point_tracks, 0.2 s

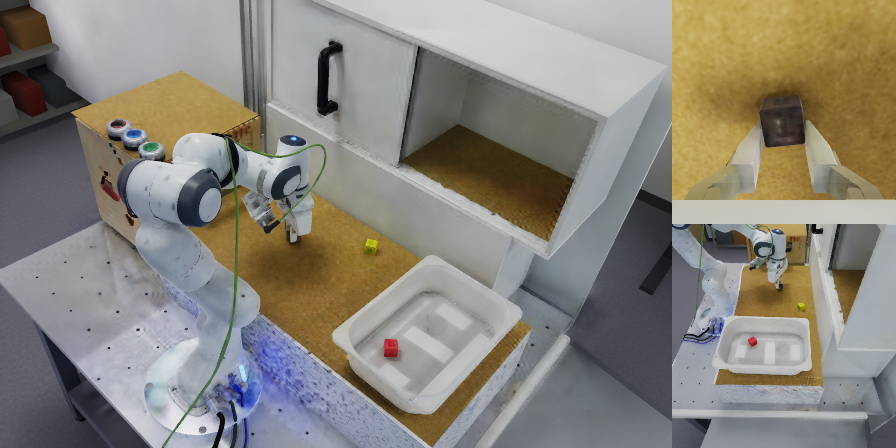R -132 31 1752, -6 76 65, 41 61 -68, 33. Camera 1202, 6 -76 -65
0: (291.5, 202.6, 1.674)
1: (287.7, 228.9, 1.770)
2: (294.2, 240.2, 1.734)

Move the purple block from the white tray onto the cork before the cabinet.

0: (291.9, 202.0, 1.675)
1: (290.0, 231.6, 1.760)
2: (292.4, 235.9, 1.746)
